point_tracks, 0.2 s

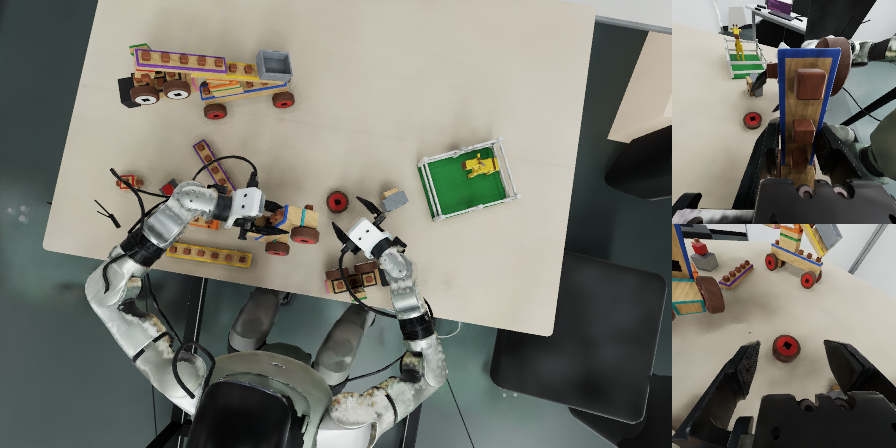R 25 -22 858, -59 -65 48, 69 -71 -11, 71. L -96 -2 753, 89 21 39, -11 96 -27, 31. Camera 935, 0 -7 -100
0: (384.2, 251.7, 0.801)
1: (333.0, 228.7, 0.863)
2: (362.5, 198.3, 0.853)
10: (220.8, 208.1, 0.705)
11: (283.1, 236.0, 0.746)
12: (287.0, 209.9, 0.760)

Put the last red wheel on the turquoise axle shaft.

0: (382.4, 246.6, 0.811)
1: (331.6, 225.2, 0.874)
2: (361.9, 195.9, 0.872)
10: (220.8, 208.1, 0.706)
11: (284.3, 227.9, 0.750)
12: (285.8, 217.7, 0.756)
